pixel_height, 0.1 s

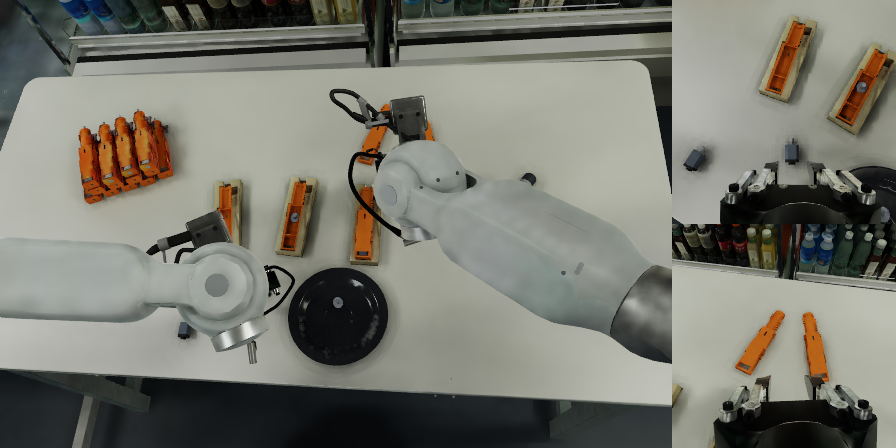R 0 799 496, -6 79 62, 100 0 9, 39. L -235 824 287, -14 94 31, 92 1 39, 33. Camera 872, -12 90 43, 99 13 0

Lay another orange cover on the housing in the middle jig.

R420134053499495500501 L255293048500500500501
